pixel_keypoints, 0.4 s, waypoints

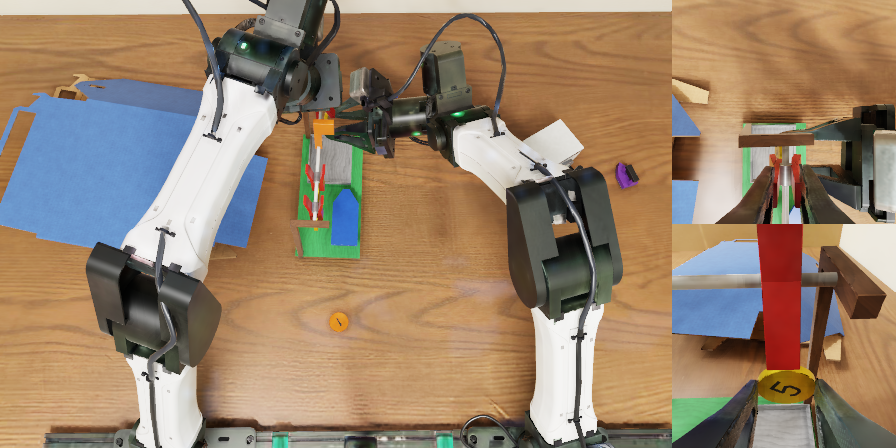R -3 -154 865, -96 4 28, 6 -94 34, 33. L -28 -185 780, 20 -14 97, 98 -3 -21, 16. Camera 883, 0 -32 -95

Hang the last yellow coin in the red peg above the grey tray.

R575331477495363477497322475 L456288500491300501470303499
